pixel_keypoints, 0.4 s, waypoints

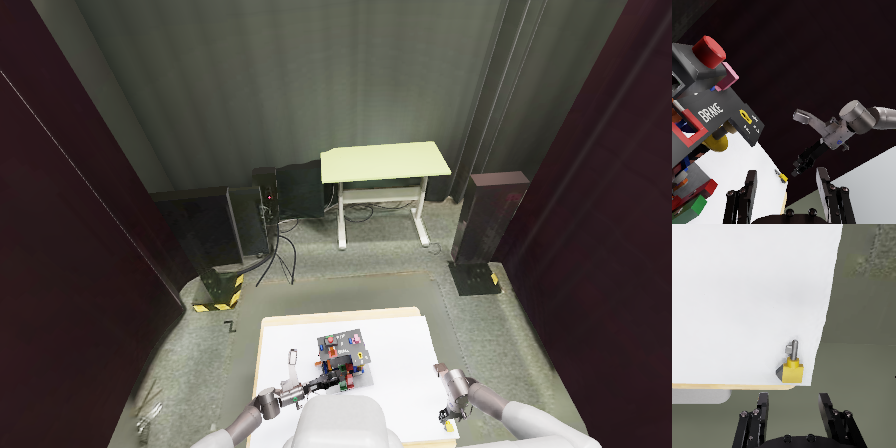R 424 725 1110, 11 80 58, 99 -16 3, 49. L 13 560 1106, 95 -25 21, 16 -19 -97, 60. Camera 1386, -3 -71 -71

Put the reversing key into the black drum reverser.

R618771500604796499625790500 L472744500505730505502722495
